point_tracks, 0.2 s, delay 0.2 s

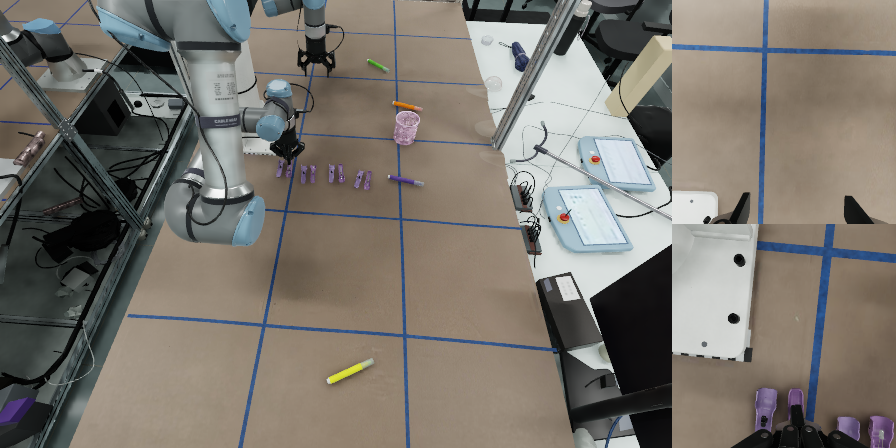R -176 -238 1350, -1 56 83, 100 -1 1, 1. L -77 -607 1472, 0 56 83, 100 7 -5, 88. Camera 1005, 1 -56 -83
0: (285.8, 136.4, 1.250)
1: (286.5, 160.8, 1.349)
2: (292.2, 160.8, 1.350)
10: (316.0, 47.9, 1.373)
11: (330.3, 77.0, 1.469)
12: (304.2, 75.5, 1.474)

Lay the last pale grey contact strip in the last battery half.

0: (285.9, 134.5, 1.244)
1: (284.4, 159.1, 1.343)
2: (294.3, 159.1, 1.344)
10: (316.0, 47.9, 1.373)
11: (330.2, 77.0, 1.469)
12: (304.3, 75.5, 1.474)
